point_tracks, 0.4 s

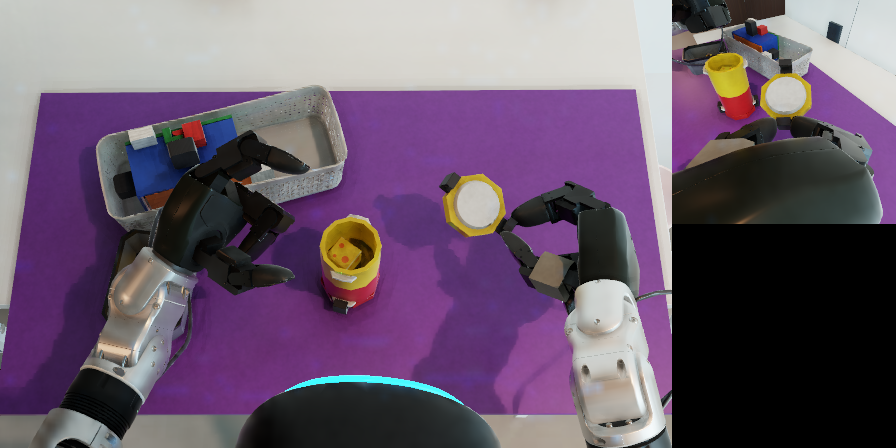R 164 6 795, -78 -27 56, 51 -79 33, 12, tips -30 75 133, -27 94 125, -56 41 57. L -40 -4 695, 85 12 -52, 16 -99 4, 76, tips 11 39 133, 9 128 137, 44 42 57. Camera 855, -1 -37 -93
0: (642.5, 269.6, 0.727)
1: (506.8, 244.1, 0.789)
2: (522.1, 216.6, 0.800)
3: (-0.030, 0.075, 0.133)
4: (-0.027, 0.094, 0.125)
5: (-0.056, 0.041, 0.057)
10: (173.8, 203.4, 0.757)
11: (295.4, 160.4, 0.697)
12: (276.1, 277.4, 0.693)
13: (0.011, 0.039, 0.133)
14: (0.009, 0.128, 0.137)
15: (0.044, 0.042, 0.057)

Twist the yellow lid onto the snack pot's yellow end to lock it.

0: (568.6, 247.6, 0.702)
1: (420.2, 242.3, 0.721)
2: (423.2, 218.9, 0.724)
10: (174.8, 203.4, 0.757)
11: (296.9, 157.2, 0.697)
12: (276.0, 281.6, 0.693)
13: (0.010, 0.040, 0.133)
14: (0.009, 0.127, 0.137)
